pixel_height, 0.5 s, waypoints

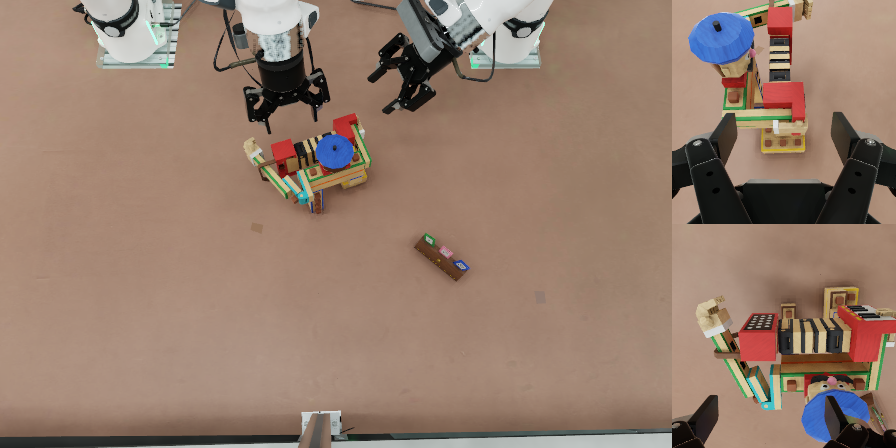R -72 747 449, 6 98 -20, 95 1 31, 87. L 97 761 526, -68 68 -26, -34 2 94, 76. Camera 1050, 1 95 32, 100 -2 0

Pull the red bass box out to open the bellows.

R276128258496495495469 L362116235501501498499
